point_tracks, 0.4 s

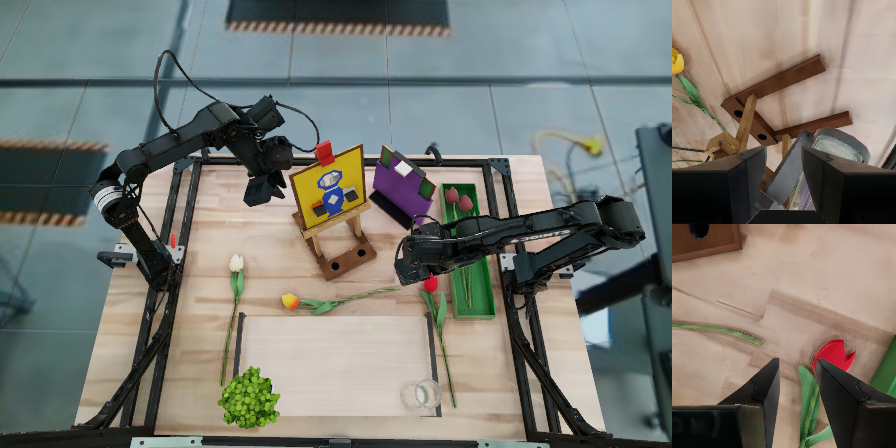R 210 110 977, -19 31 93, 93 -24 27, 23. L -133 -82 978, 44 55 71, 9 -81 58, 27. Camera 1040, 0 -42 -91
0: (445.3, 258.0, 0.865)
1: (415.6, 272.1, 0.971)
2: (431.1, 267.3, 0.983)
10: (252.0, 156.8, 0.893)
11: (282.6, 182.7, 0.992)
12: (279.4, 197.6, 0.965)

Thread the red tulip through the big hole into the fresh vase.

0: (446.9, 279.7, 0.877)
1: (426.1, 296.1, 0.984)
2: (443.5, 292.8, 0.988)
10: (238.4, 190.5, 0.889)
11: (259.3, 212.2, 1.000)
12: (267.8, 223.5, 0.974)
